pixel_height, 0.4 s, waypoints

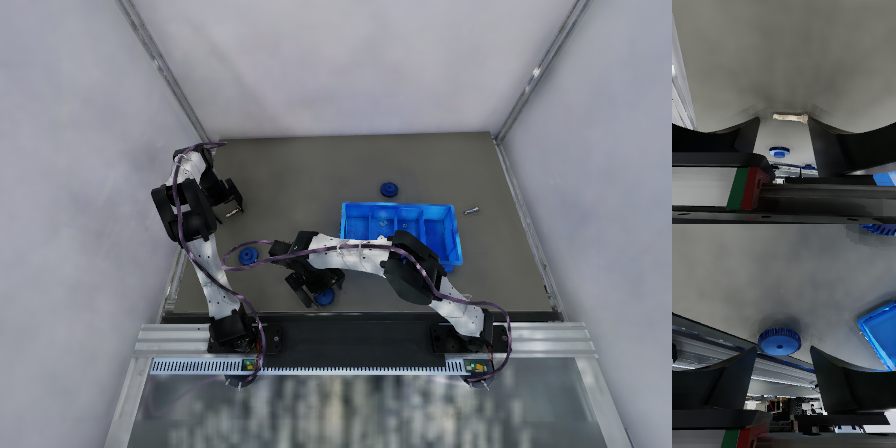R -66 827 225, 4 100 -2, 77 -2 64, 83. L -411 842 517, 1 100 -5, 83 2 56, 75. Camera 855, -4 87 48, 100 4 0

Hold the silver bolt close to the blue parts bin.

R324281104503529514501 L231212012504501501501
